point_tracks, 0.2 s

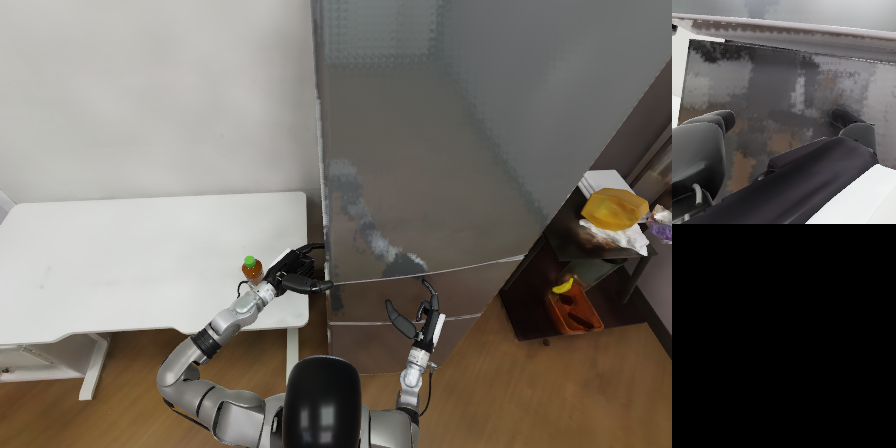R 205 199 977, -48 -83 29, 88 -47 9, 101, tips -2 50 197, 2 171 199, -6 101 122, -28 105 122, -47 110 119. L -26 100 874, 98 -16 -11, -5 -75 66, 101, tips 19 48 197, 23 168 201, 23 99 124, 44 101 121, 65 103 122. Camera 1087, 1 -62 -78
0: (432.8, 334.5, 0.942)
1: (390.4, 305.6, 0.972)
2: (427.4, 284.5, 0.983)
3: (-0.002, 0.050, 0.197)
4: (0.002, 0.171, 0.199)
5: (-0.006, 0.101, 0.122)
6: (-0.028, 0.105, 0.122)
7: (-0.047, 0.110, 0.119)
10: (279.7, 270.8, 0.887)
11: (325.1, 244.8, 0.914)
12: (326.6, 284.7, 0.834)
13: (0.019, 0.048, 0.197)
14: (0.023, 0.168, 0.201)
15: (0.023, 0.099, 0.124)
16: (0.044, 0.101, 0.121)
17: (0.065, 0.103, 0.122)

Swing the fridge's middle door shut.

0: (426.2, 334.4, 0.942)
1: (382.5, 307.9, 0.965)
2: (418.5, 284.4, 0.978)
10: (284.4, 268.2, 0.886)
11: (329.5, 241.9, 0.914)
12: (332.4, 282.4, 0.838)
